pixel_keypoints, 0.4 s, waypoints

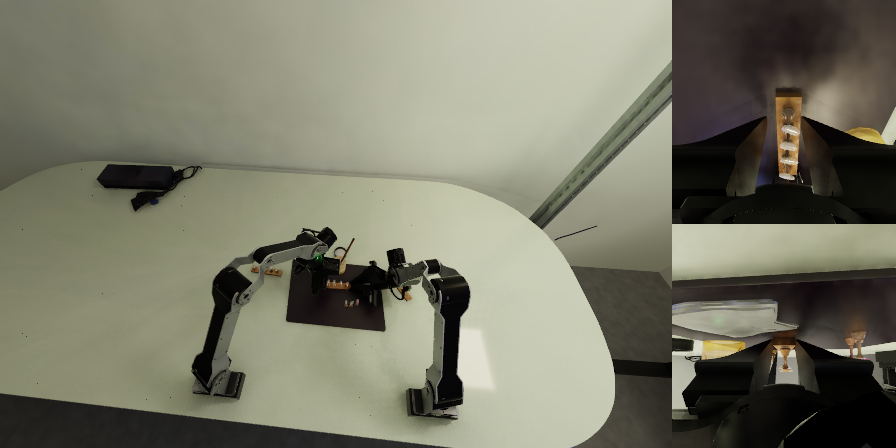R 56 221 966, -86 25 44, -10 77 -63, 21. L -40 209 958, 20 64 74, 9 -77 64, 29. Camera 905, 3 -63 -78

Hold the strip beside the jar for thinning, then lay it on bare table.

R547585501516589495515597508 L479558492490577490488592497
